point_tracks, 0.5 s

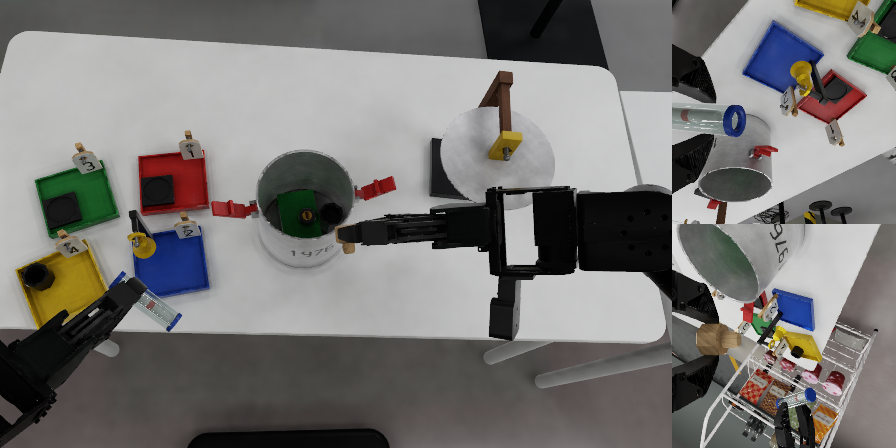R 20 9 733, -90 4 44, -44 12 -89, 29. L -263 95 718, 30 -31 90, 62 -65 -43, 28. Camera 962, 8 -36 -93
0: (440.8, 227.7, 0.680)
1: (358.8, 228.4, 0.754)
2: (343.5, 233.1, 0.711)
10: (62.9, 345.0, 0.610)
11: (140.9, 286.7, 0.708)
12: (123.6, 308.6, 0.729)

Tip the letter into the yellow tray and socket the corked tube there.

0: (440.8, 227.8, 0.679)
1: (354.5, 229.8, 0.742)
2: (348.2, 231.7, 0.724)
10: (23.0, 360.7, 0.615)
11: (87.4, 301.5, 0.722)
12: (82.9, 312.9, 0.729)
